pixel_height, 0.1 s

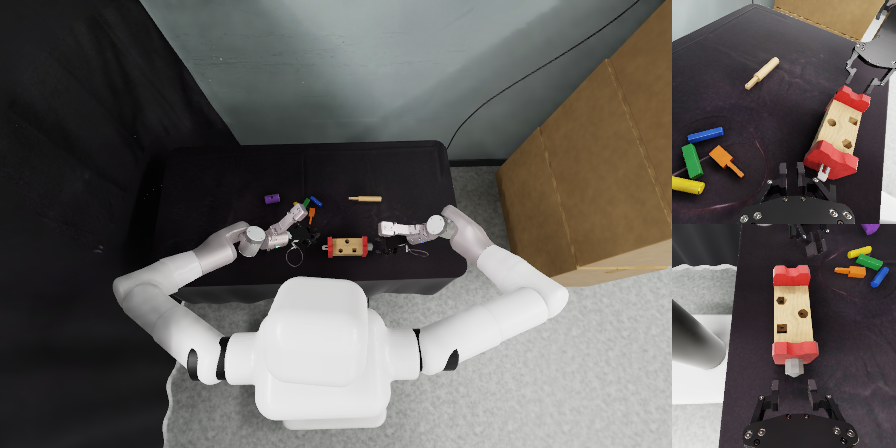R 168 1115 331, -65 76 0, -2 -2 100, 37. L -66 1108 373, 73 61 32, 51 -16 -85, 13. Camera 1189, 1 94 35, 100 -1 0

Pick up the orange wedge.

R380245074500500500501 L314229088496484507498
